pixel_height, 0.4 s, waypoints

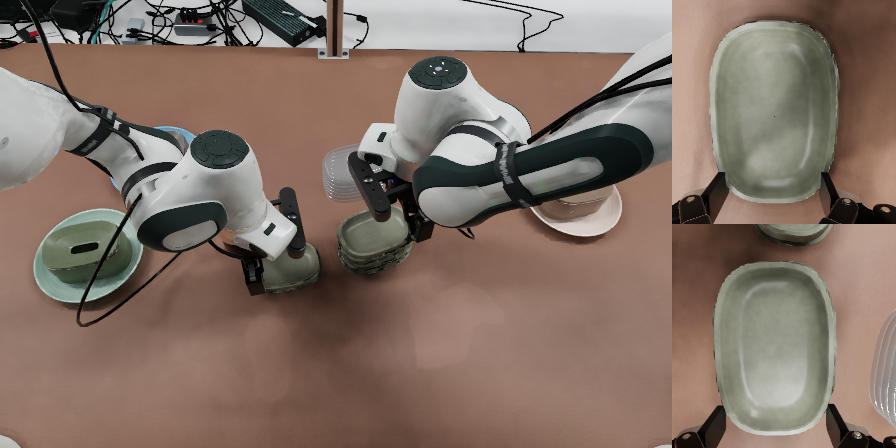R 131 733 442, 0 100 0, -38 0 93, 84. L -142 792 366, 0 100 -1, 21 -1 -98, 76. Camera 802, 1 86 51, 100 -1 0

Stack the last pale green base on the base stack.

R411217078500501500504 L254267028500498500490
